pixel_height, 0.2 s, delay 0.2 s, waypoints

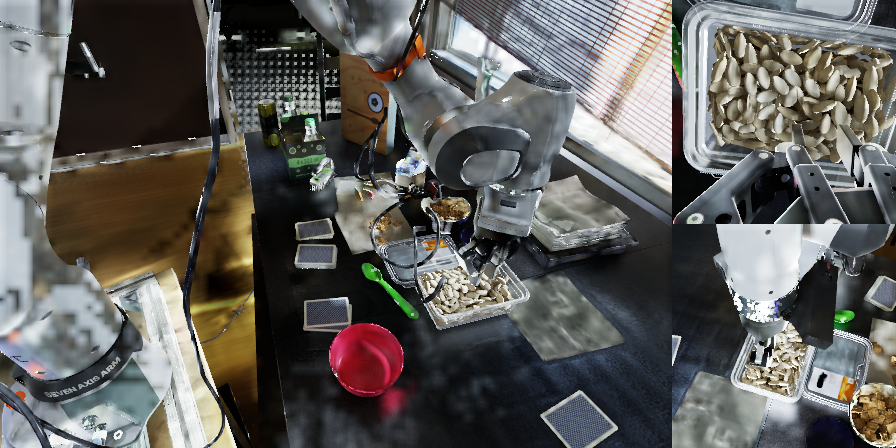R 245 493 428, 0 100 1, 93 -1 37, 30. Camera 579, -2 65 76, 100 3 0

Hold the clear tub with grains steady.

R483278072499512500501
